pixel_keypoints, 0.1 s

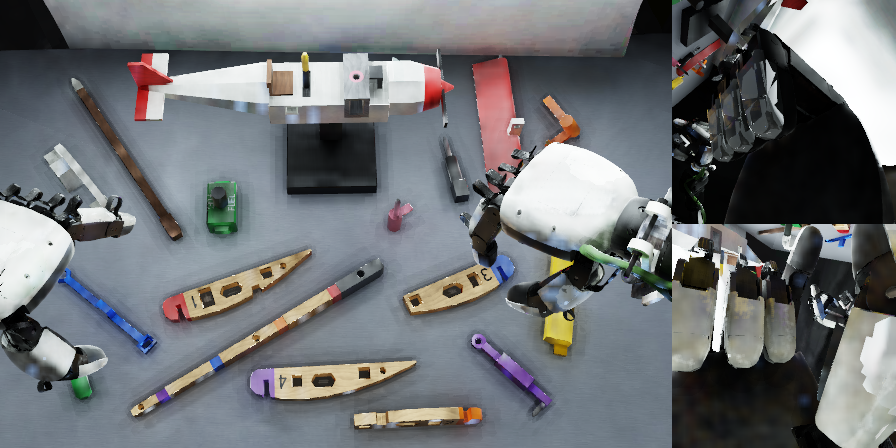R 152 48 675, -60 62 51, 58 77 -26, 26, tips 39 97 68, 40 46 76, 25 72 4, 40 72 -9, 54 69 -26. L -211 56 662, 75 22 62, 21 -97 9, 97, tips 20 -132 72, 27 -10 77, 17 -69 6, 31 -69 -8, 46 -70 -20. Camera 745, 0 -44 -90

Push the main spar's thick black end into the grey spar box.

R655456502574570520605617518t500500500i500500500 L133556500
